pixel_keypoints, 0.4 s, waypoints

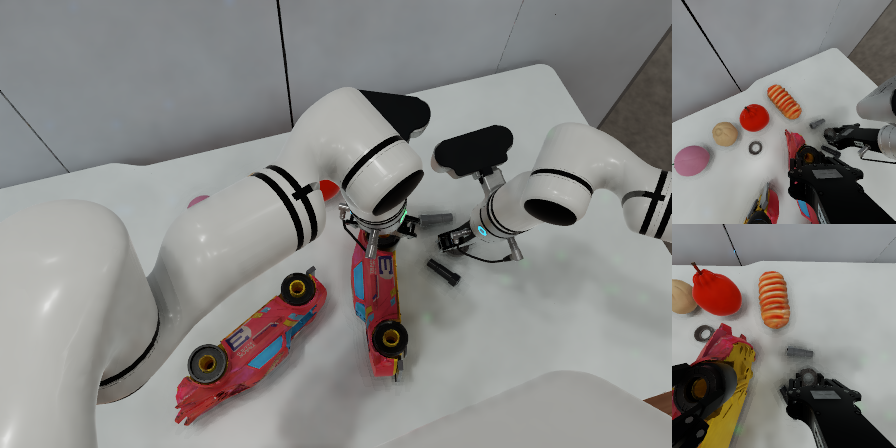R 188 28 803, -8 22 97, 96 -25 13, 37. L 64 6 699, 13 16 98, 97 19 -16, 37. Camera 748, 0 -45 -89

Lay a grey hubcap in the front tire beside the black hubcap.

R648503500615530503627525497 L544480501555507505541503497
